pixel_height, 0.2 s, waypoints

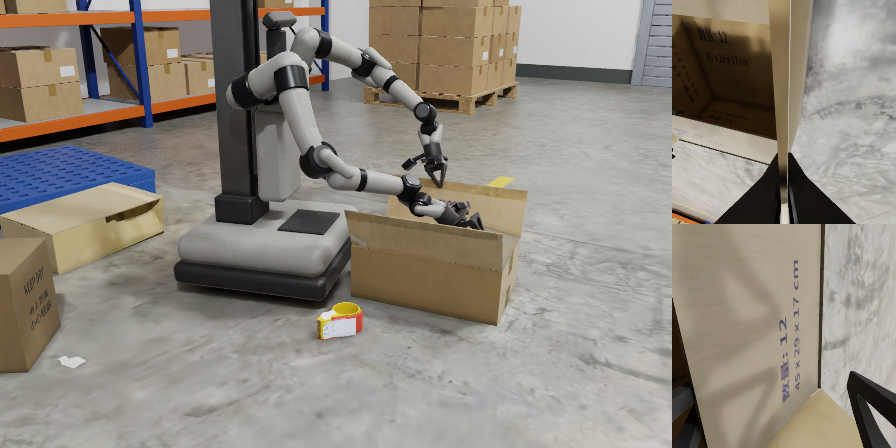R 393 669 1658, 71 69 -14, 62 -70 -35, 89. L 340 580 1964, 20 90 -39, 41 29 87, 3. Base. Camera 877, 0 34 94, 100 0 0

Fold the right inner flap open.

R477233245498501496499 L440185297500500500497 B500500500
